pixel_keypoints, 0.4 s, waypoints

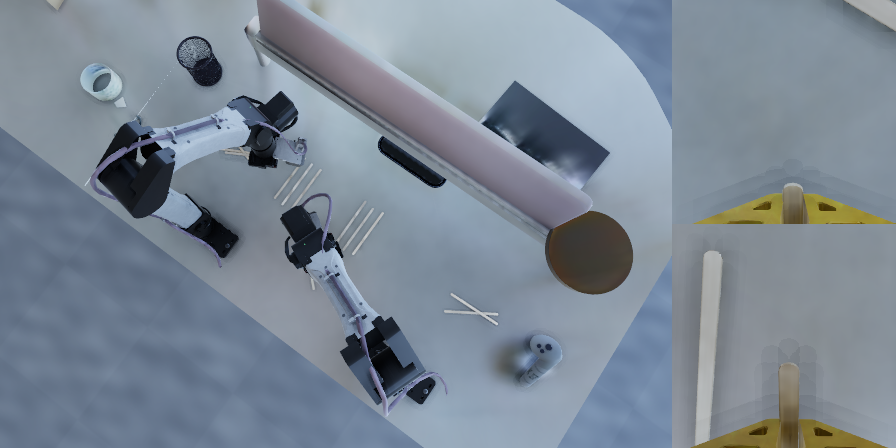R -40 77 928, 1 12 99, 93 -37 4, 5. L -174 -177 961, -1 12 99, -12 98 -12, 5. Camera 964, -1 -12 -99

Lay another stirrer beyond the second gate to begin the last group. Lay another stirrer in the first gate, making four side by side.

R512536473507538477514538477 L446379473454406477453397476
